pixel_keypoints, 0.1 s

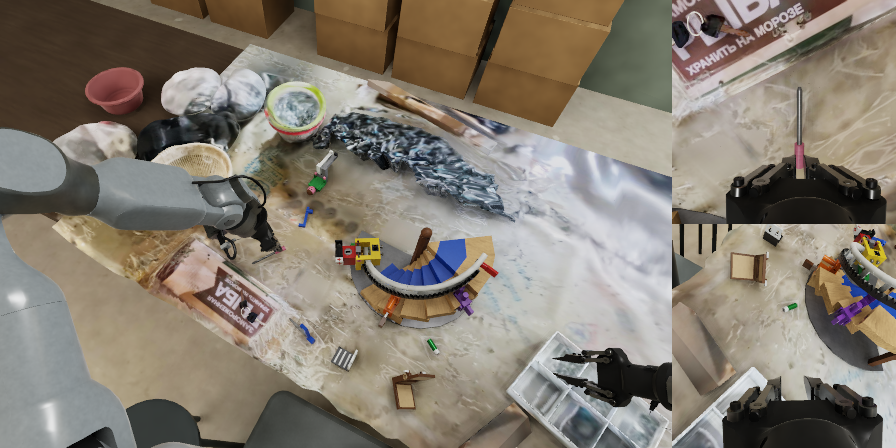R 419 269 751, -43 16 89, 5 -98 19, 28. L -144 62 1020, 26 40 88, -48 -74 48, 10. Camera 949, 0 -53 -85

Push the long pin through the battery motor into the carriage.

R790731500722735499720691501 L428501492447525490450533495
